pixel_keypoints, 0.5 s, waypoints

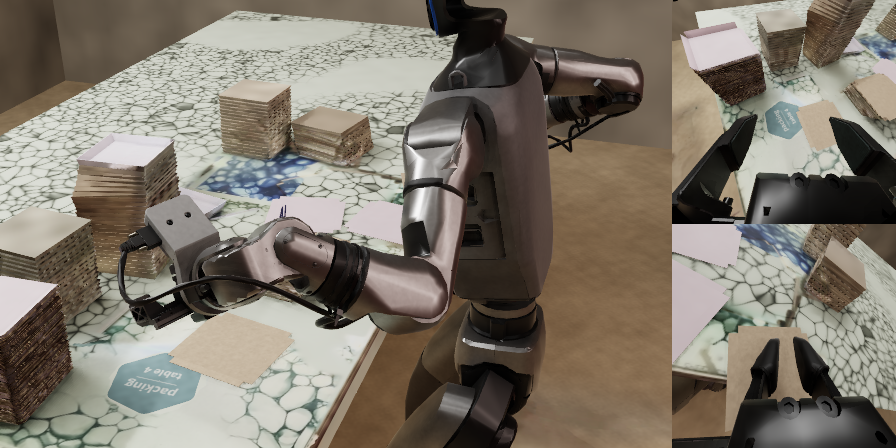R 157 -106 1426, -76 36 54, 12 -73 67, 16. L -169 75 869, -53 20 83, 74 -36 56, 82. Camera 620, 0 -88 -47

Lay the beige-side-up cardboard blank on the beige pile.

R699402475634439488630394471 L386581500
